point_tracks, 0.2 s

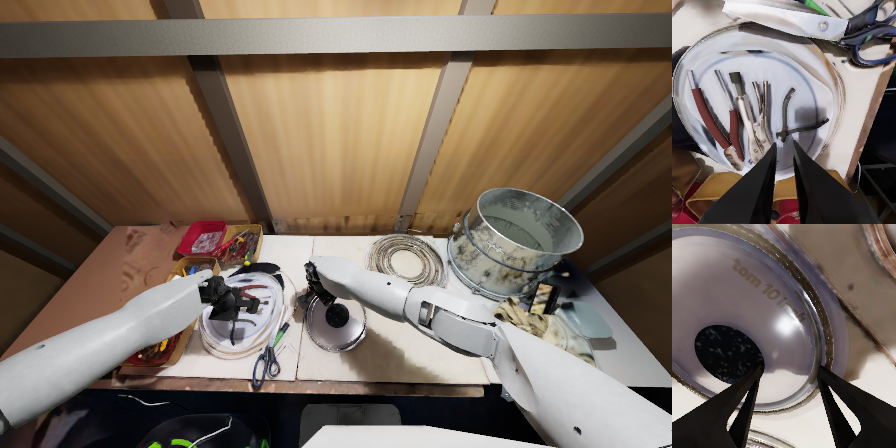R -42 301 857, 11 74 67, -63 -47 62, 66. L -347 309 734, 1 66 75, -8 75 -66, 19. Base. Camera 861, -1 -66 -75
0: (320.9, 282.0, 0.777)
1: (332.2, 305.9, 0.830)
2: (319.5, 291.4, 0.883)
10: (221.8, 299.2, 0.644)
11: (233.7, 318.7, 0.722)
12: (238.1, 307.3, 0.747)
base: (0.000, 0.000, 0.000)

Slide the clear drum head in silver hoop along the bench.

0: (321.8, 283.6, 0.773)
1: (332.6, 307.9, 0.825)
2: (320.3, 293.2, 0.879)
10: (221.8, 299.2, 0.644)
11: (233.6, 318.9, 0.721)
12: (238.2, 307.2, 0.747)
